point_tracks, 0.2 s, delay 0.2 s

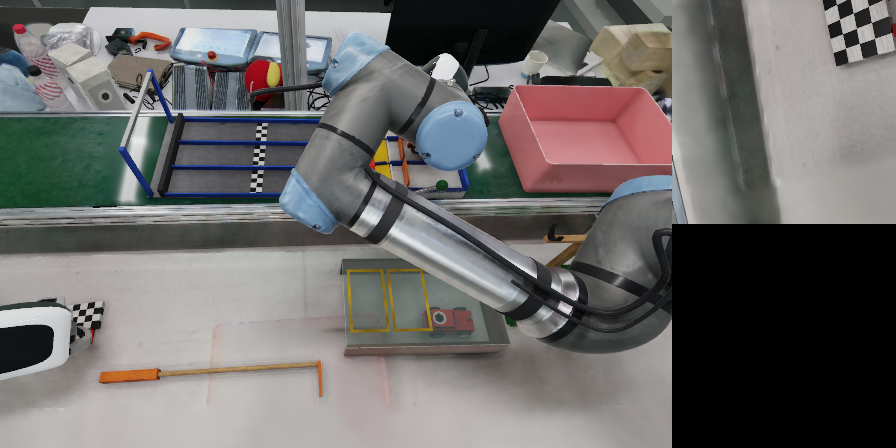R 212 -198 749, 29 48 83, -6 -86 51, 38, tips -20 112 195, -18 165 197, -17 126 121, -38 126 106, -58 118 91. L -522 210 705, -26 22 94, 96 -8 28, 27, tips 8 114 193, 5 156 194, 8 123 121, 30 123 107, 51 116 93. Camera 823, 5 -52 -85
0: (435.4, 81.0, 0.649)
1: (441.9, 138.2, 0.734)
2: (436.2, 117.9, 0.764)
3: (-0.020, 0.112, 0.195)
4: (-0.018, 0.165, 0.197)
5: (-0.017, 0.126, 0.121)
6: (-0.038, 0.126, 0.106)
7: (-0.058, 0.118, 0.091)
10: (33.3, 336.8, 0.592)
11: (79.9, 330.5, 0.711)
12: (51.7, 334.5, 0.698)
13: (0.008, 0.114, 0.193)
14: (0.005, 0.156, 0.194)
15: (0.008, 0.123, 0.121)
16: (0.030, 0.123, 0.107)
17: (0.051, 0.116, 0.093)

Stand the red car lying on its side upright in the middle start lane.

0: (433.8, 87.4, 0.662)
1: (438.5, 136.2, 0.756)
2: (436.6, 129.2, 0.767)
4: (-0.018, 0.165, 0.196)
10: (33.4, 336.7, 0.592)
11: (79.2, 330.6, 0.711)
12: (52.5, 334.4, 0.699)
